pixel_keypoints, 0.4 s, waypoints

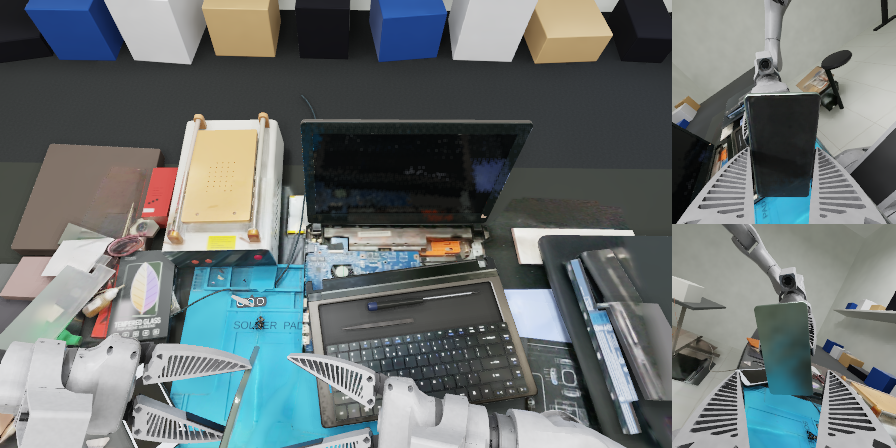R -57 232 552, -98 -10 16, 11 -99 8, 108. L -133 216 536, 88 26 41, -29 96 3, 80. Camera 752, 0 -48 -88

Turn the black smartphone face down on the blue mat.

R548790499449846498461689500 L289767500391824462401715480
